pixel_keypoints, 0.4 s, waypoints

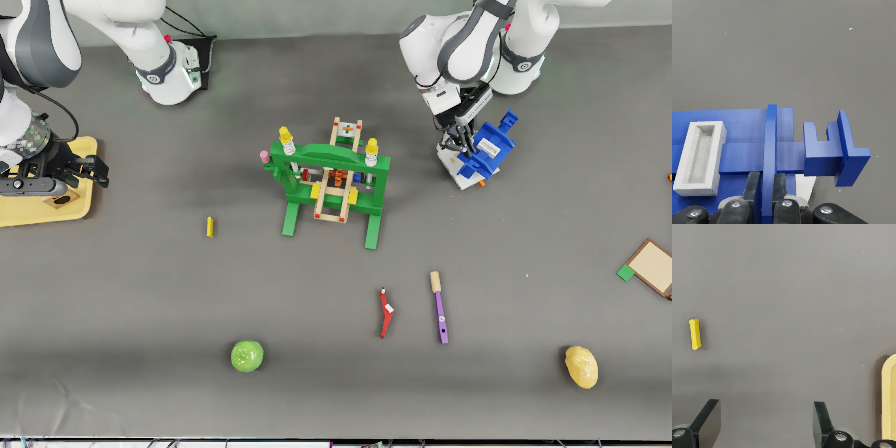R -522 -89 853, 4 32 95, -100 1 4, 60. L 344 -189 1048, 52 66 53, -64 72 -27, 9. Camera 1061, -4 -32 -95

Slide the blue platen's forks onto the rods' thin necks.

R215397500275437500235438500 L556319492563389488570384483
